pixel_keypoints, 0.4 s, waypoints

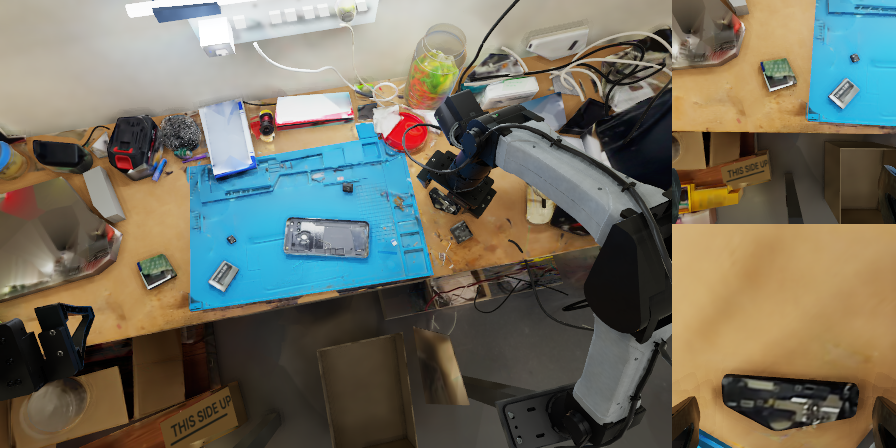R 224 -57 746, -1 29 96, 79 59 -17, 89. L -319 109 391, -9 -16 98, 98 -21 6, 98. Camera 712, 0 -32 -95

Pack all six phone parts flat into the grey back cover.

R629424516588441513630484513
